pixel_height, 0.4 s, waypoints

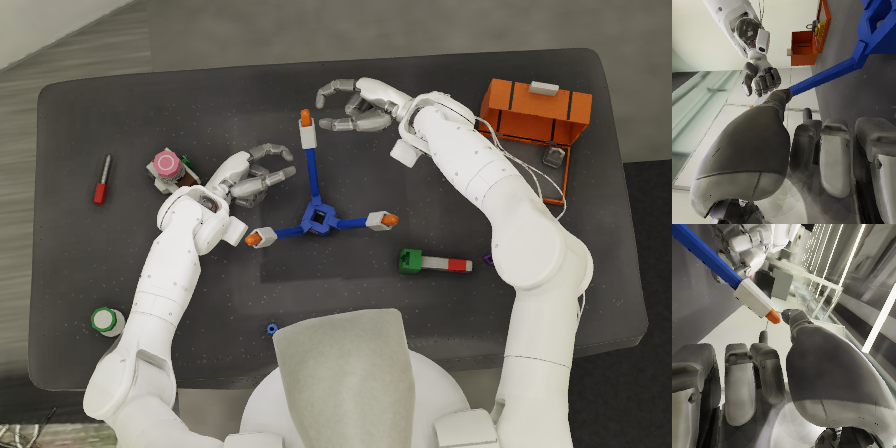R -23 1326 533, -93 25 -28, 15 -43 -89, 37, tips -51 -74 197, -46 -117 196, -23 -77 97, -4 -81 91, 15 -88 82. L -89 1426 472, 99 8 11, -13 64 76, 33, tips -46 76 198, -43 118 197, -21 75 100, -1 76 94, 18 83 84. Camera 1538, 0 97 24, 100 0 0

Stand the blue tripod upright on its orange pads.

R346107214500503494508t499503501i499497501 L290168105501501498502t500500500i500500500m500500500r500500500
